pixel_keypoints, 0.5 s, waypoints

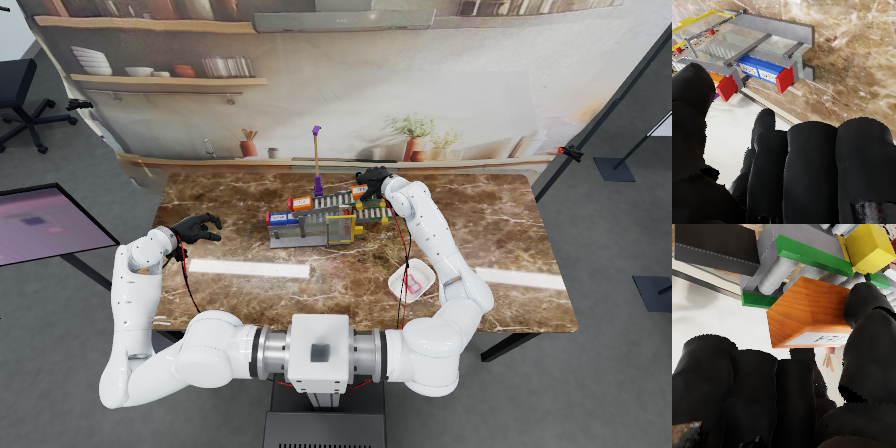R 96 -113 1255, -63 43 65, 6 85 -52, 39, tips 1 -115 211, 11 -170 196, -24 -127 100, -12 -128 91, 9 -120 81. L -377 33 1146, 88 25 39, -21 -54 82, 45, tips -34 116 205, -20 167 199, -28 125 101, -16 123 93, 2 118 87. Camera 1264, 0 -53 -85

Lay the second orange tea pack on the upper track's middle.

R552429508527447505528464509 L342501500383506503382525497t501500500i500499500r500500500l500500500
